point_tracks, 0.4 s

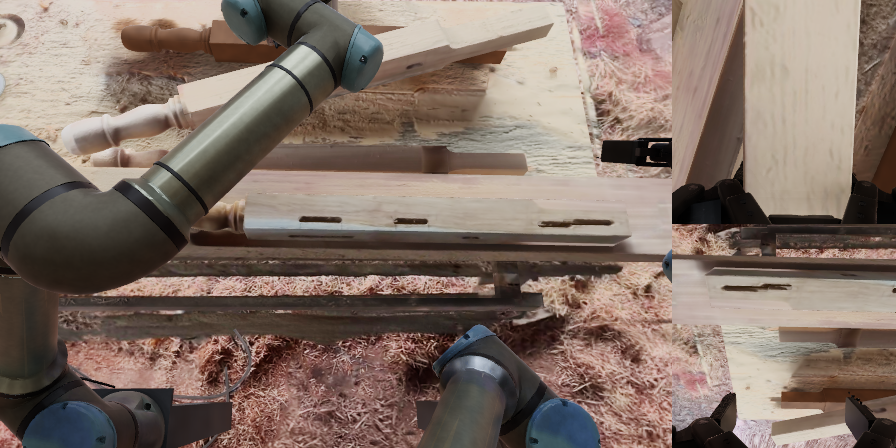R 410 -100 659, -1 -17 99, -100 -1 -2, 87. L -37 -287 939, -1 34 94, -31 -90 32, 67. Camera 1008, 1 -33 -94
0: (703.5, 152.9, 0.540)
1: (675.1, 151.3, 0.659)
2: (597.2, 150.6, 0.658)
10: (315.3, 32.3, 0.826)
11: (310.4, 58.8, 0.953)
12: (323.7, 94.5, 0.925)

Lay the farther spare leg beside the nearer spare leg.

10: (319.9, 45.6, 0.849)
11: (319.9, 77.1, 0.969)
12: (322.4, 96.8, 0.954)
